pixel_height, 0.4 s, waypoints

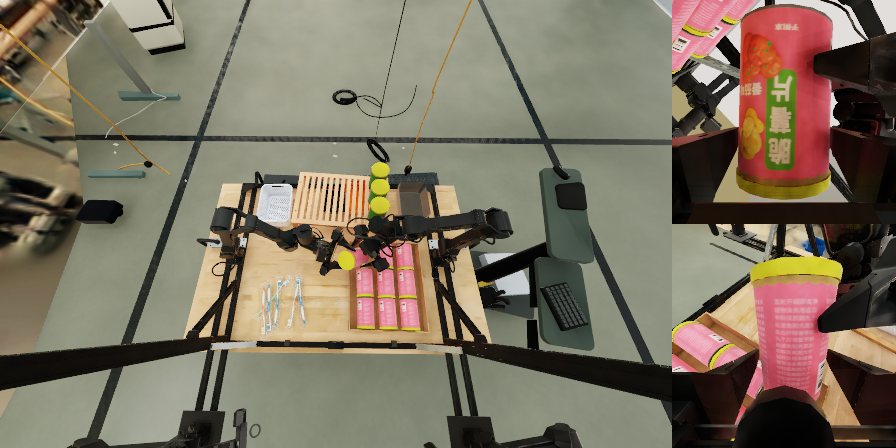R 72 846 239, -68 68 -29, -47 -9 88, 78. L 41 815 221, 92 -1 -40, 32 -61 73, 69. Camera 1014, -1 91 41, 100 1 0

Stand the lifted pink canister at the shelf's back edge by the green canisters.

R366253164503495497502 L344260225496496502491
